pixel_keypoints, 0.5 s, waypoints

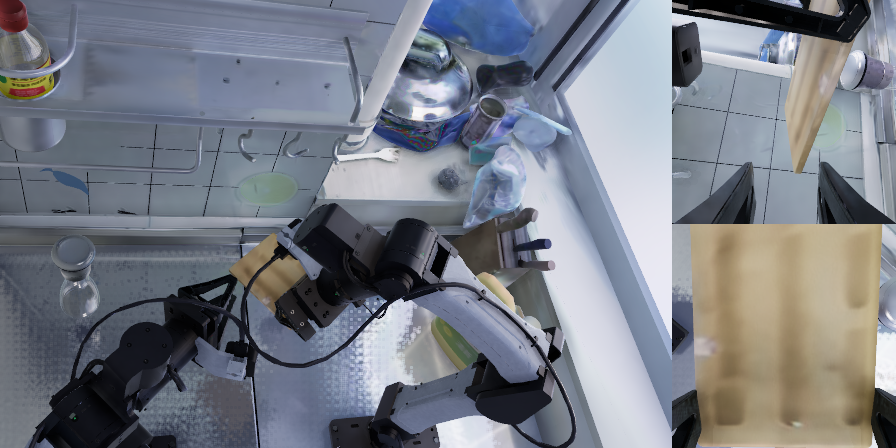R -46 103 922, -51 25 82, 61 -56 55, 95. L -150 95 885, 53 -56 64, -14 69 71, 37. Camera 1120, 27 -52 -81

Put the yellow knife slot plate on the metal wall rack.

R513581491449623504483576480 L348694524409620513417598511
